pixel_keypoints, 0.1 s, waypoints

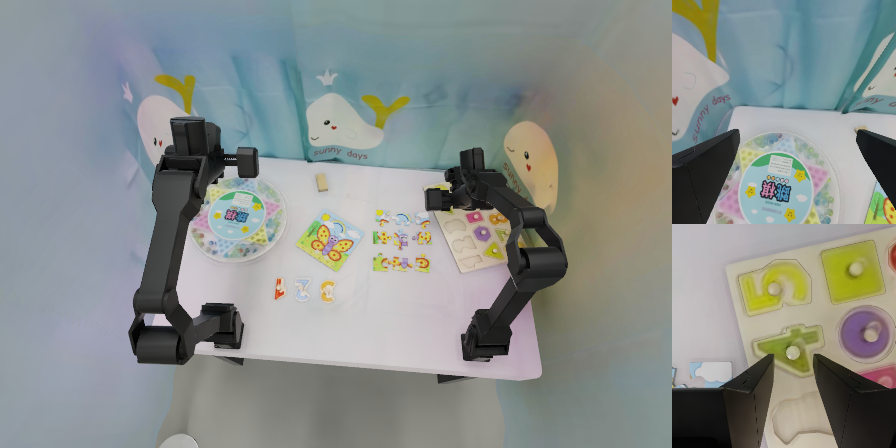R 338 -58 1053, -2 12 99, 100 -2 2, 29. L -257 -159 813, 1 -42 91, 100 3 1, 86. Camera 953, 1 -46 -89

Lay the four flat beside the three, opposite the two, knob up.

R626460519603472517621472516 L370418499411397499365395499
